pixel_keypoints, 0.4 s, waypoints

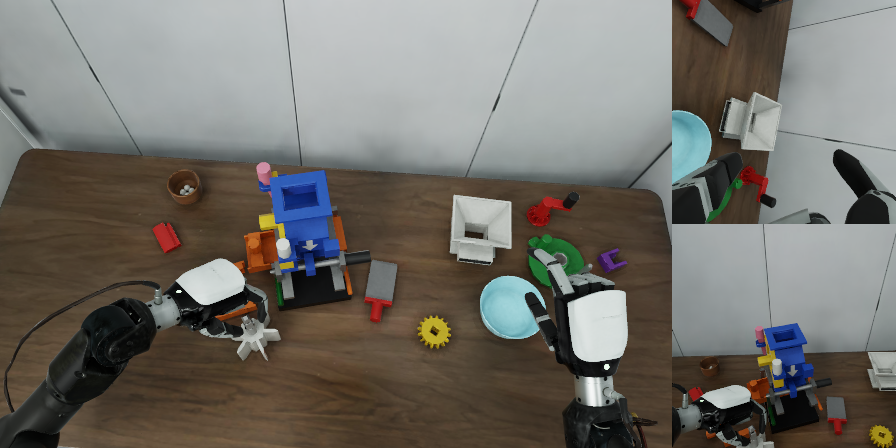R 283 80 801, -32 -45 83, -11 -86 -51, 70, tips -13 111 183, -9 201 178, -16 123 108, -30 128 112, -51 130 118. L -146 170 920, 33 73 60, 84 -52 17, 29, tips 46 138 168, 44 184 164, 39 129 100, 54 131 101, 76 130 103. Camera 1005, 0 -44 -90

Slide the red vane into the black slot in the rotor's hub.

R748656500689619502693541498t500501500i500500500m500500500 L369550468418611472388639470t500501500i500499500
